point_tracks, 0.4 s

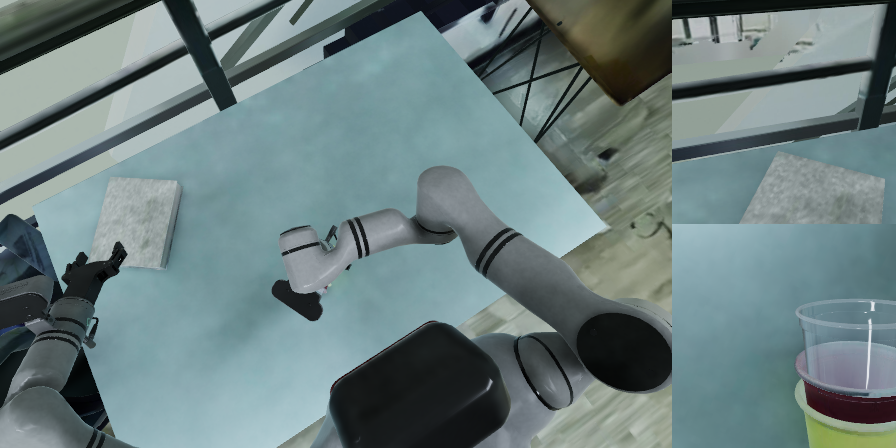R -11 73 814, 11 9 99, -85 -50 14, 64. L -449 59 670, -23 -57 79, 96 -28 7, 64. Camera 855, 0 -28 -96
0: (323.5, 255.5, 0.695)
1: (346.7, 265.2, 0.808)
2: (315.7, 246.4, 0.820)
10: (77.5, 302.1, 0.575)
11: (121.9, 248.7, 0.673)
12: (77.3, 261.4, 0.667)

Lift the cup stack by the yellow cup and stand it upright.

0: (323.1, 256.7, 0.706)
1: (346.1, 266.0, 0.818)
2: (315.4, 247.6, 0.830)
